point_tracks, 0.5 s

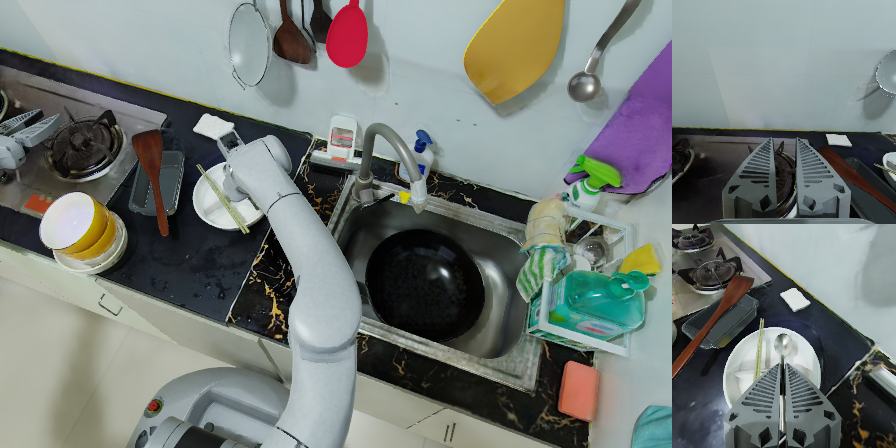R -228 -94 1082, -30 1 95, 82 -50 26, 5. L -650 -238 1018, 28 -60 75, 95 26 -15, 39. Camera 1157, -1 -47 -88
0: (245.9, 179.5, 0.967)
1: (235.8, 187.3, 1.078)
2: (245.1, 182.2, 1.085)
10: (2.0, 143.3, 0.928)
11: (57.7, 121.1, 1.014)
12: (35.0, 115.1, 1.022)

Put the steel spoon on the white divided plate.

0: (243.7, 181.4, 0.987)
1: (235.0, 188.5, 1.099)
2: (242.2, 184.5, 1.105)
10: (2.0, 143.3, 0.929)
11: (58.0, 121.2, 1.014)
12: (34.9, 115.1, 1.023)
